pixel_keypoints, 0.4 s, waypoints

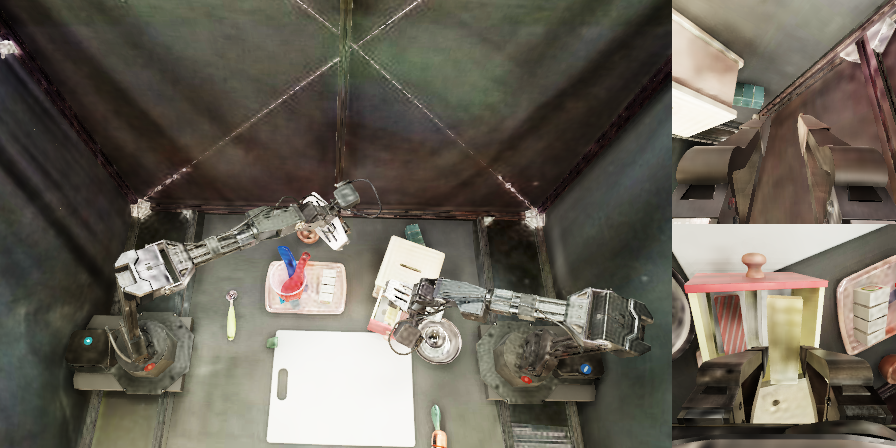R 151 204 1167, -34 30 89, -87 -45 -18, 27. L 20 3 1201, 52 6 85, -52 -77 37, 20. Camera 1253, 2 -44 -90

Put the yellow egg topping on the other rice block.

R581613517563627514552620516 L483497500503491501513513499
